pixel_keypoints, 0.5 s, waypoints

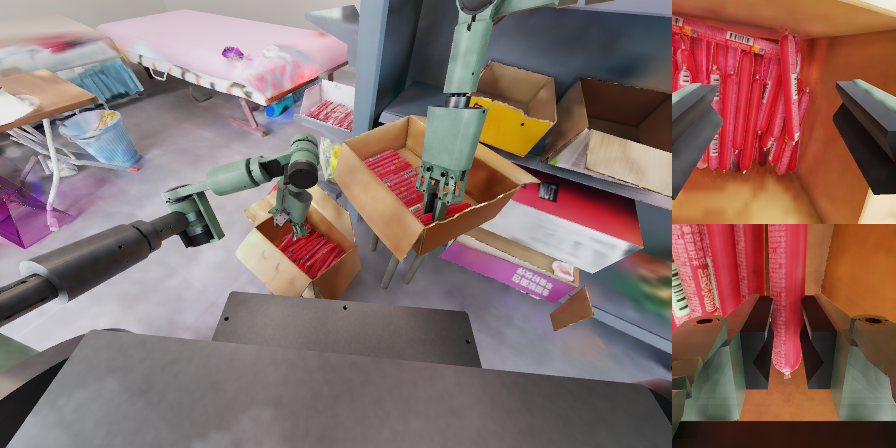R 202 -26 473, 3 85 52, 42 46 -78, 14. L -159 19 735, -28 54 79, -80 -59 12, 58. Base. Head 5 52. Camera 876, 0 -62 -79

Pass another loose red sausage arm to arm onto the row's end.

R609403518588482524605496505 L458499616440514587455532605 B500500500 E499499
